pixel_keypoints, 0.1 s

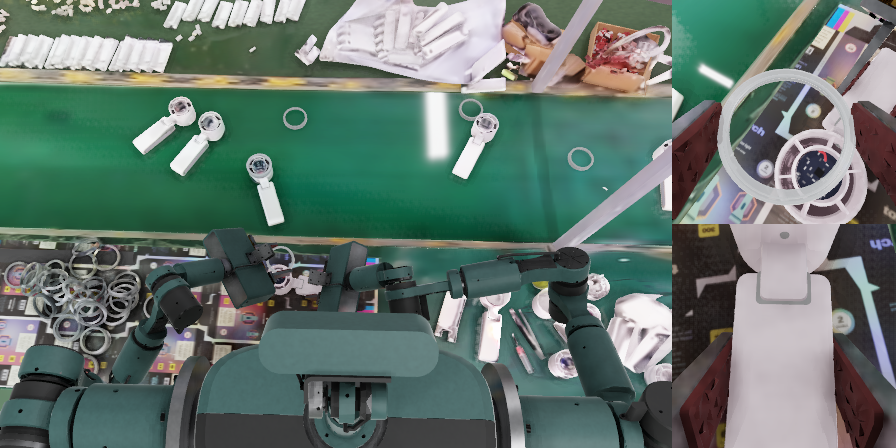R -47 135 1203, -56 18 81, 20 -92 34, 36. L -119 73 1156, 62 -7 78, 49 82 -31, 55. Camera 1197, 0 -36 -93

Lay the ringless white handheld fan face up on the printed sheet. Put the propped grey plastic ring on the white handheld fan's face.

R510586500476608502480581498 L398568498449577500435538497
